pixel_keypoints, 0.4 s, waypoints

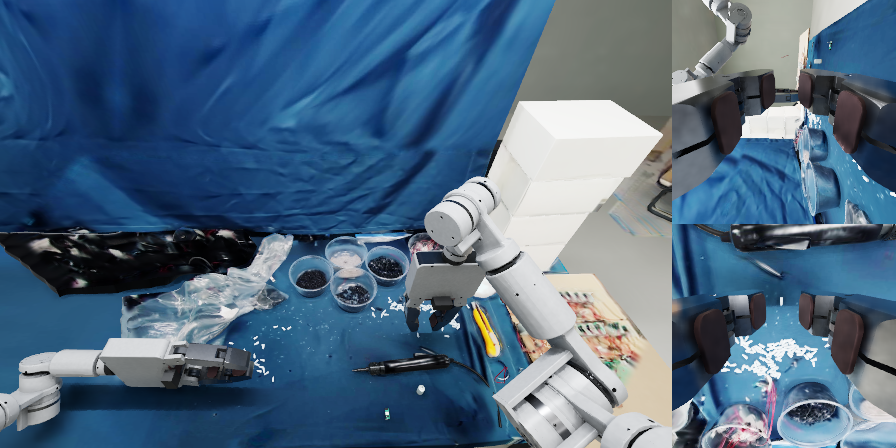R 235 269 859, -3 71 70, -100 -1 -3, 47. L -192 310 702, 100 2 2, -3 71 70, 36. Base. Camera 864, 2 -72 -70

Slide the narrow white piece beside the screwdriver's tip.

R600615520599649518582651517 L358710500415717497411703503 B500500500
